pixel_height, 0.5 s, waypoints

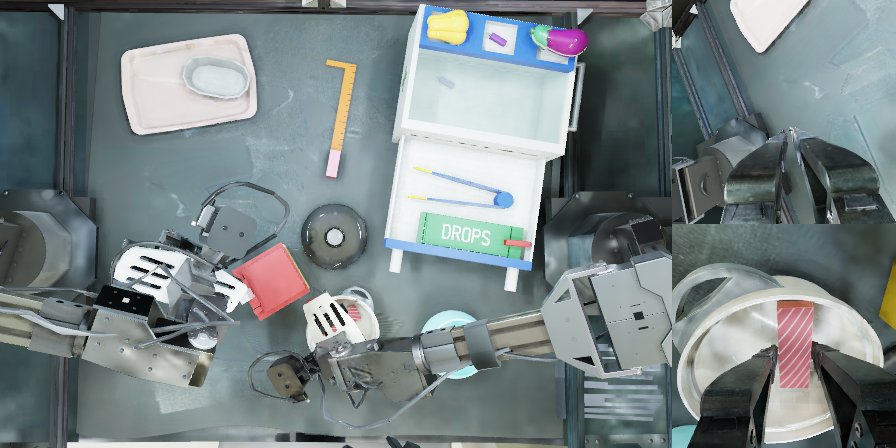R 29 836 -116, -3 99 10, -50 -10 86, 24. L -197 656 19, -33 76 56, 75 57 -33, 0. Camera 861, 3 100 6, 100 -3 0

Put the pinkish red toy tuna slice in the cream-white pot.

R340323026499500501515 L171237205500500500500
